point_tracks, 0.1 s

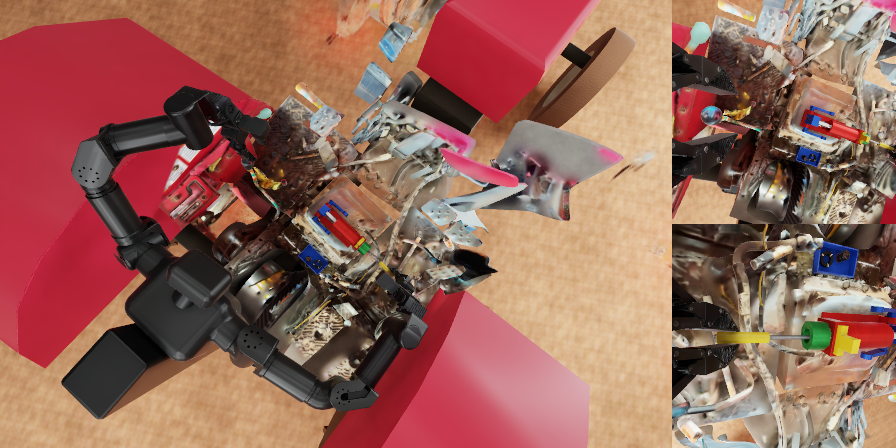R 214 194 1381, -11 -30 95, 67 -72 -15, 16. L -257 -239 1147, 21 28 94, -42 89 -17, 52. Camera 1586, 0 -15 -99
0: (399.5, 288.1, 1.267)
1: (387.6, 276.9, 1.383)
2: (394.0, 270.4, 1.378)
10: (239.7, 131.0, 1.035)
11: (251.9, 160.1, 1.141)
12: (262.1, 141.0, 1.153)

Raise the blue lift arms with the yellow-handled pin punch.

0: (398.1, 287.4, 1.268)
1: (388.0, 274.6, 1.383)
2: (391.6, 271.0, 1.380)
10: (239.7, 131.0, 1.035)
11: (251.8, 160.1, 1.141)
12: (262.1, 141.0, 1.153)
